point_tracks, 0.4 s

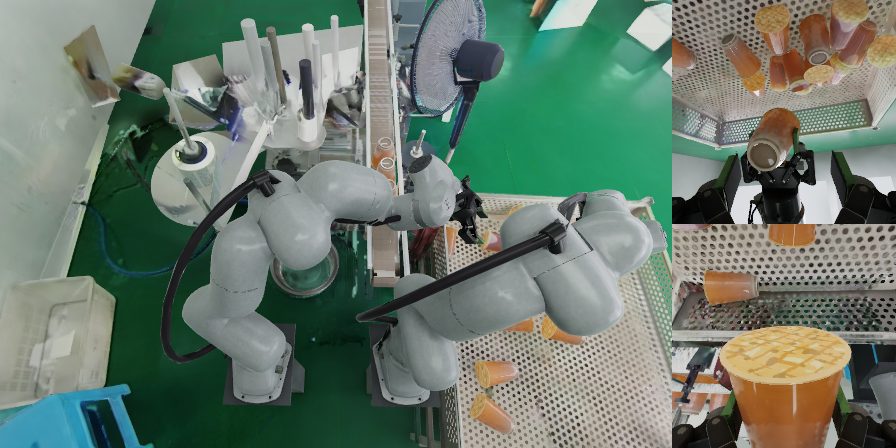R 572 106 1117, -58 23 78, -13 92 -37, 74. L 440 17 1082, 67 49 55, 30 -86 40, 83. Camera 1178, -1 -45 -89
0: (561.4, 251.2, 1.023)
1: (519.2, 243.7, 1.134)
2: (521.1, 272.7, 1.099)
10: (463.1, 209.2, 1.015)
11: (484.5, 215.1, 1.102)
12: (479.7, 244.8, 1.061)

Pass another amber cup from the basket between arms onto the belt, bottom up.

0: (557.2, 242.2, 1.007)
1: (515.1, 239.9, 1.112)
2: (514.6, 257.5, 1.088)
10: (473.4, 209.2, 0.999)
11: (497.2, 213.9, 1.080)
12: (493.7, 245.7, 1.035)
